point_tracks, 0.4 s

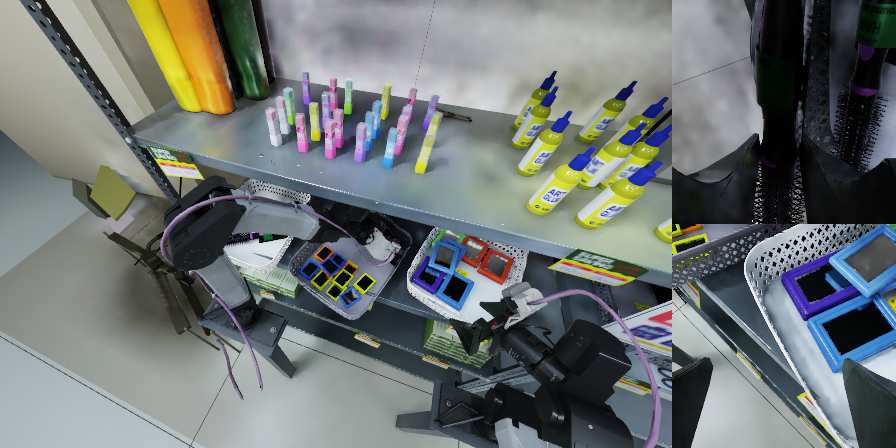R 295 197 555, -39 -46 80, 91 -32 26, 86. L 100 -9 763, 64 3 77, -45 83 34, 25. Camera 700, 0 -62 -79
0: (523.2, 361.8, 0.460)
1: (450.7, 323.3, 0.542)
2: (487.9, 303.4, 0.569)
10: (345.0, 219.2, 0.671)
11: (365.4, 227.1, 0.771)
12: (372.8, 214.7, 0.756)

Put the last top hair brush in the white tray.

0: (523.2, 361.9, 0.460)
1: (450.6, 323.4, 0.542)
2: (488.0, 303.3, 0.569)
10: (336.3, 214.4, 0.676)
11: (359.1, 218.7, 0.774)
12: (361.9, 213.0, 0.767)
